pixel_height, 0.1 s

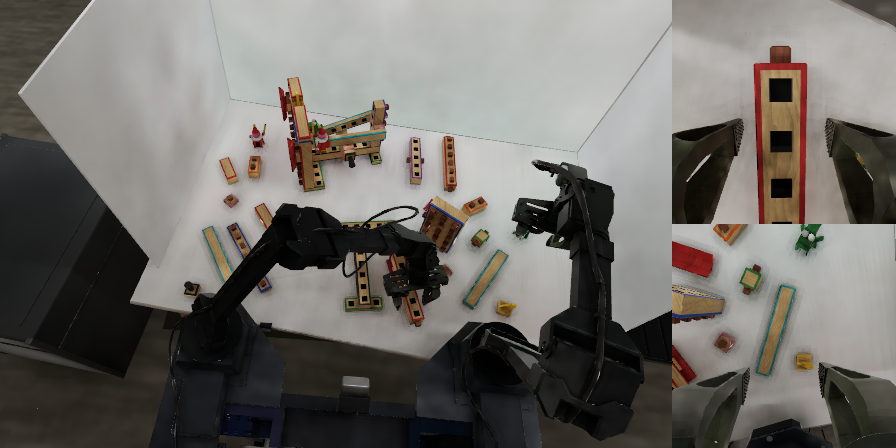R 422 737 394, 7 98 17, 92 0 -38, 55. L 193 951 323, 4 96 -26, -98 -2 -19, 61. Camera 996, 1 87 50, 100 -1 0

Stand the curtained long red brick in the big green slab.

R535238257499500499501 L411303045500500500460
